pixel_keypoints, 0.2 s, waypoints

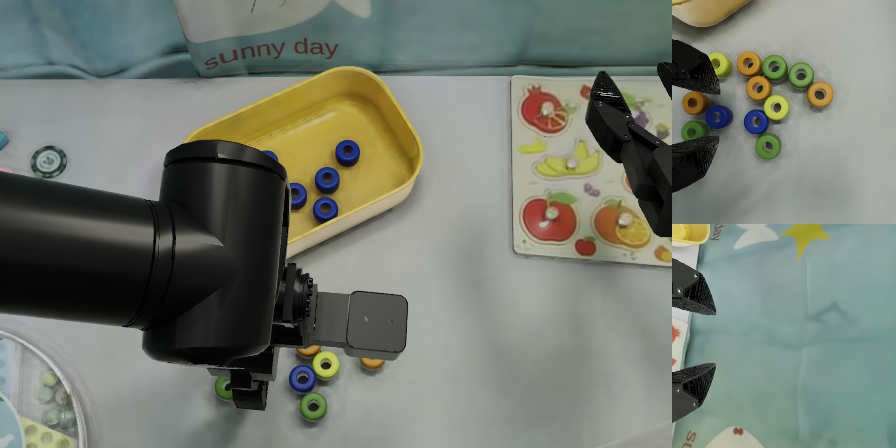R 261 -130 733, -15 -73 66, 99 -15 6, 49. L -75 139 830, 0 37 93, -9 93 -37, 42. Camera 859, 0 -37 -93

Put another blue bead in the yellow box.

R852421500755288500835271500 L415673522422759520429675518
